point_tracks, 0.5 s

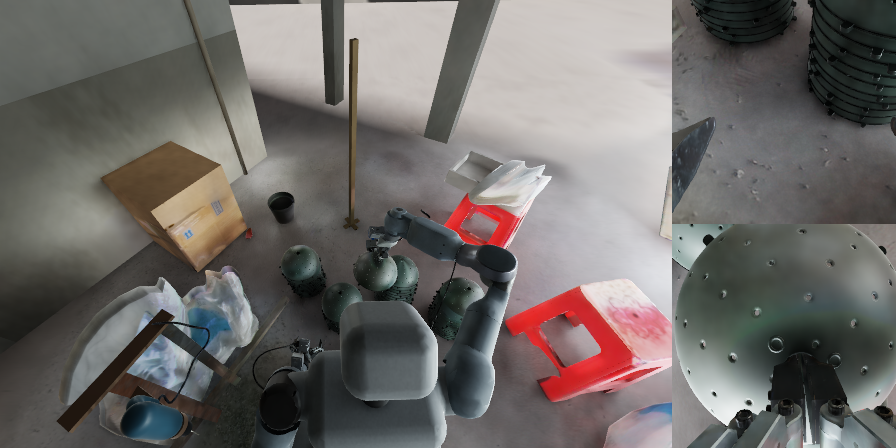R 192 171 1228, -12 62 78, -3 -78 62, 3. L -120 524 1217, 11 -22 97, 99 6 -10, 101. Camera 1475, -2 -66 -75
0: (384.4, 246.6, 1.135)
1: (377.9, 263.1, 1.221)
2: (377.3, 258.7, 1.235)
10: (303.7, 356.4, 1.101)
11: (322.9, 339.5, 1.211)
12: (296.9, 336.7, 1.223)

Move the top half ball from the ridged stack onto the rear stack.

0: (359.8, 264.1, 1.133)
1: (354.6, 281.4, 1.212)
2: (353.4, 274.6, 1.234)
